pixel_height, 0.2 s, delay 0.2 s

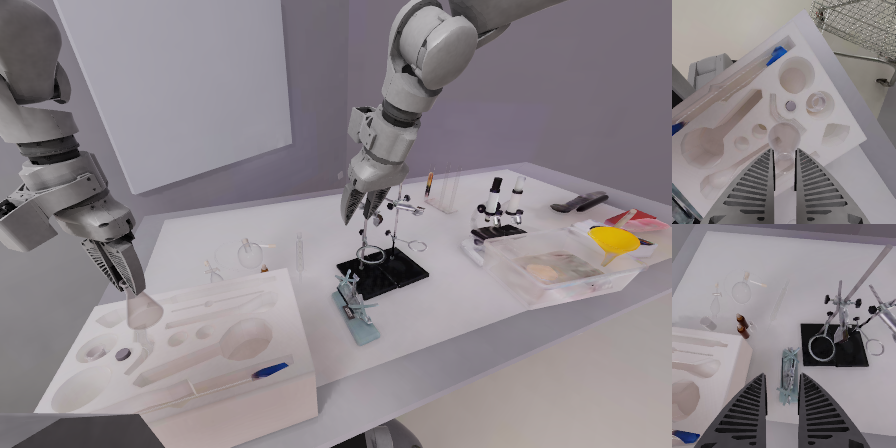R 44 274 515, -19 90 40, 89 -1 45, 44. L -378 342 375, 1 100 5, -96 0 28, 27. Base. Camera 636, 0 50 87, 100 0 0

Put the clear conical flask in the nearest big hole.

R357215362500500500501 L093308288500515500494 B500500500
